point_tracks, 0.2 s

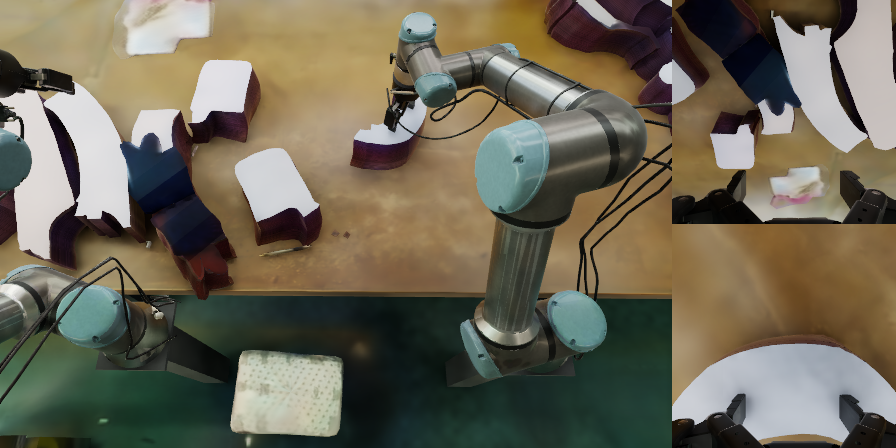R 176 -286 1219, 1 40 91, -58 75 -32, 88. L -532 -251 831, 2 -11 99, -100 -3 2, 88. Camera 1095, -1 -41 -91
0: (406.8, 88.8, 1.109)
1: (411.2, 105.7, 1.237)
2: (390.1, 132.3, 1.202)
10: (-1.4, 73.5, 0.711)
11: (20.0, 87.5, 0.832)
12: (77.3, 88.9, 0.829)

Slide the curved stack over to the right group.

0: (417.3, 90.6, 1.109)
1: (421.1, 107.5, 1.236)
2: (400.1, 134.0, 1.202)
